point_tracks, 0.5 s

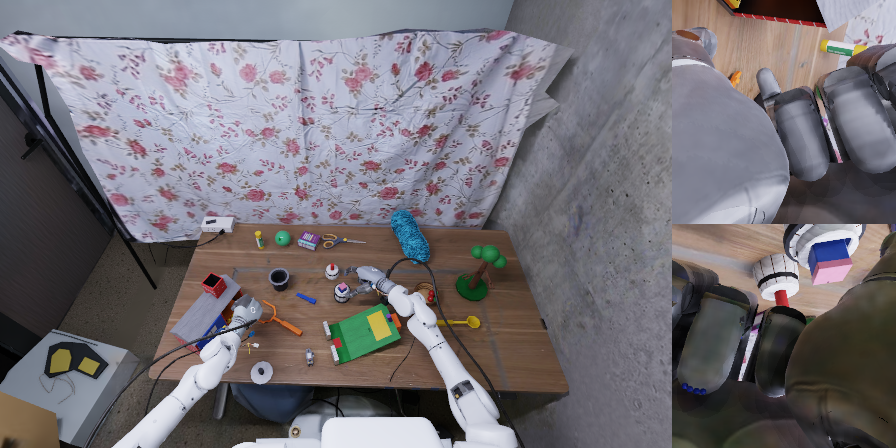R 52 243 1325, -52 55 65, 2 77 -64, 80, tips -68 -123 231, -67 -217 231, -26 -143 131, -7 -150 124, 12 -154 121. L -330 322 1235, -54 13 83, 40 -83 39, 37, tips -55 142 227, -56 190 228, -20 146 129, -1 149 124, 18 153 119. Camera 1251, 0 -66 -75
0: (367.2, 272.1, 1.247)
1: (348.7, 275.2, 1.357)
2: (349.8, 297.9, 1.293)
3: (-0.068, -0.123, 0.231)
4: (-0.067, -0.217, 0.231)
5: (-0.026, -0.143, 0.131)
6: (-0.007, -0.150, 0.124)
7: (0.012, -0.154, 0.121)
10: (256.8, 315.6, 1.136)
11: (249.1, 305.3, 1.246)
12: (241.2, 320.0, 1.224)
13: (-0.055, 0.142, 0.227)
14: (-0.056, 0.190, 0.228)
15: (-0.020, 0.146, 0.129)
16: (-0.001, 0.149, 0.124)
17: (0.018, 0.153, 0.119)

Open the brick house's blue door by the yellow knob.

0: (367.1, 272.1, 1.247)
1: (348.7, 274.9, 1.358)
2: (349.8, 298.1, 1.293)
3: (-0.068, -0.124, 0.231)
5: (-0.026, -0.142, 0.131)
10: (255.2, 316.2, 1.133)
11: (247.5, 306.0, 1.244)
12: (239.7, 320.2, 1.222)
13: (-0.056, 0.142, 0.228)
14: (-0.056, 0.191, 0.228)
